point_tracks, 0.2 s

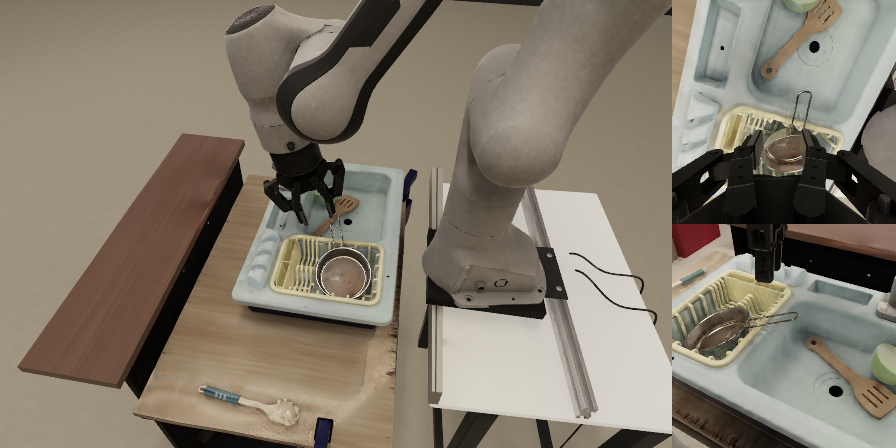R -35 -21 759, 22 70 68, 96 -29 -1, 38. Camera 688, 1 -70 -71
0: (296.5, 155.7, 0.677)
1: (299.8, 216.4, 0.759)
2: (331.8, 206.7, 0.758)

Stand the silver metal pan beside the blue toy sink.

0: (303.8, 151.3, 0.689)
1: (305.9, 211.1, 0.773)
2: (337.9, 202.5, 0.770)
